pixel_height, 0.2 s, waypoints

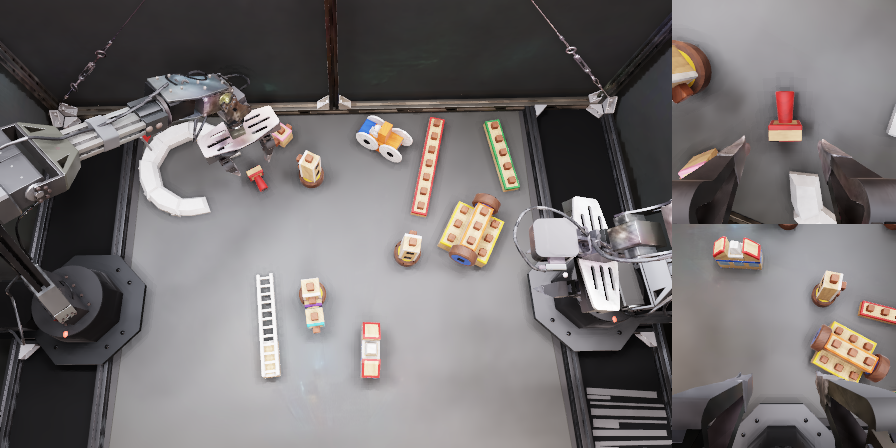R 290 690 156, -43 90 -1, -2 0 100, 51. L -174 864 411, 4 100 -5, -87 1 -49, 56. Camera 925, -1 95 31, 100 1 0

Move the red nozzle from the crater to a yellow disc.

R538270235500500500501 L250164054500499501501
